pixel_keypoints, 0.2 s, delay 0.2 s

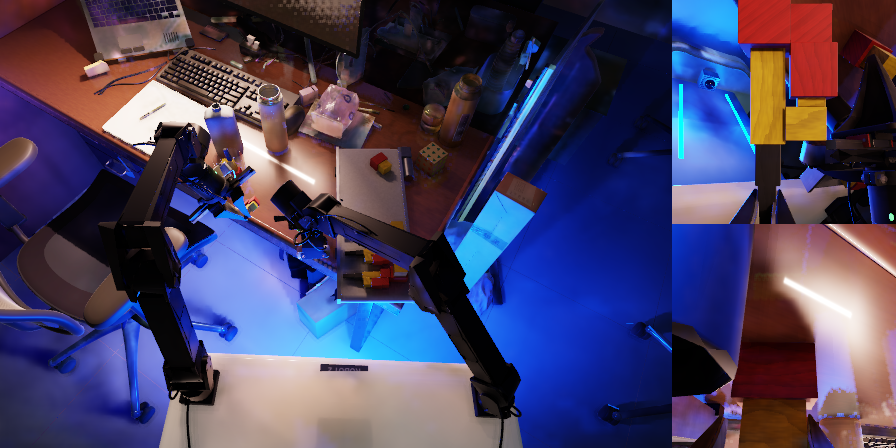R -59 -27 1009, -3 -10 99, -100 5 -3, 38. L -200 -20 899, 48 52 70, 78 -62 -8, 8. Camera 897, 1 -51 -86

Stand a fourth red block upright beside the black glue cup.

R475489448489486455462485453 L372439500414483500406490500
